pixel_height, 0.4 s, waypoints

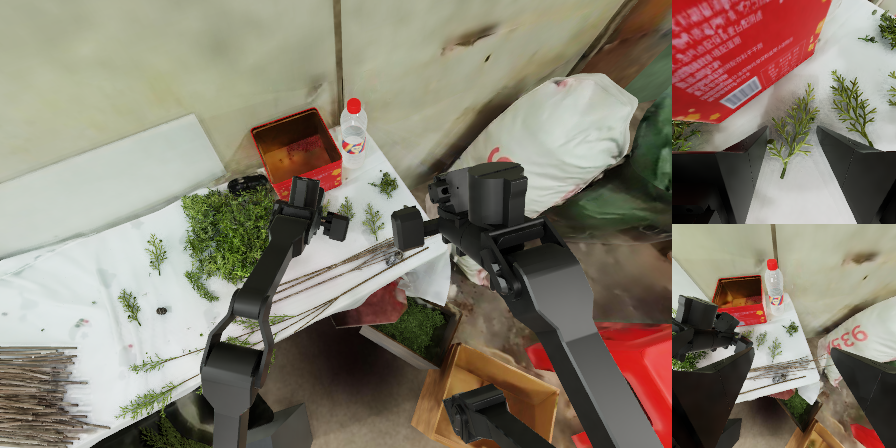R 165 493 263, -18 67 72, 97 -1 25, 86. L -53 755 366, 15 83 54, 96 0 -27, 54. Camera 769, 0 91 42, 100 0 0

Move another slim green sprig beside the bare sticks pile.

R431204276500500500500 L317217015500501500478
